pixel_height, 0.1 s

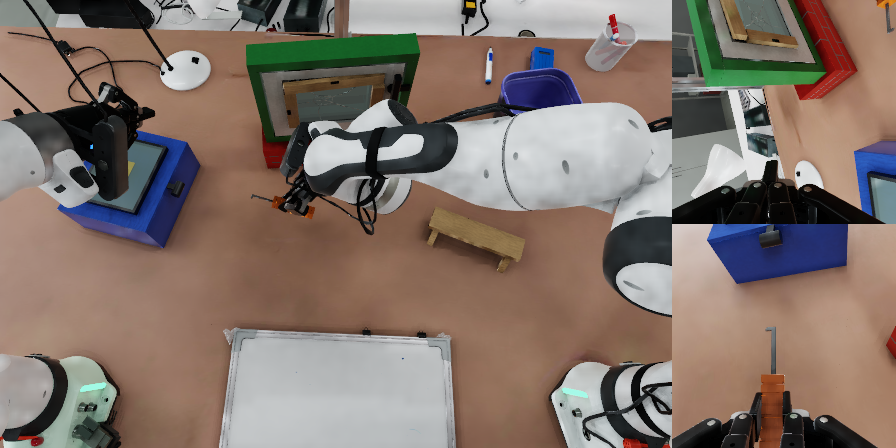R -103 823 386, -63 78 -8, 18 24 95, 21. L -321 590 446, 36 58 73, -27 81 -52, 0. Camera 927, 1 93 38, 100 -1 0

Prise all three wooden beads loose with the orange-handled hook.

R277206080518484484479 L144112344501502498499
